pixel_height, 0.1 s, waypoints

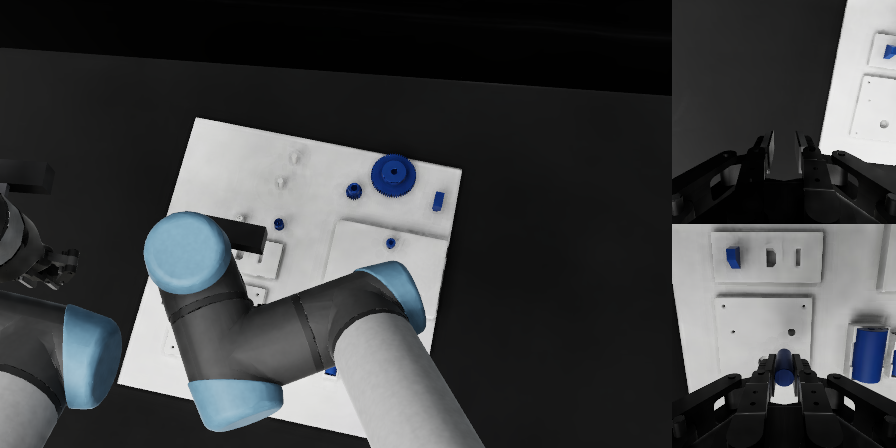R -135 994 219, 0 100 0, 98 0 -20, 14. L -336 904 248, 0 100 0, 100 0 -8, 21. Camera 1069, 0 95 32, 100 0 0

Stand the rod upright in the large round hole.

R204332057500500500486 L040276165
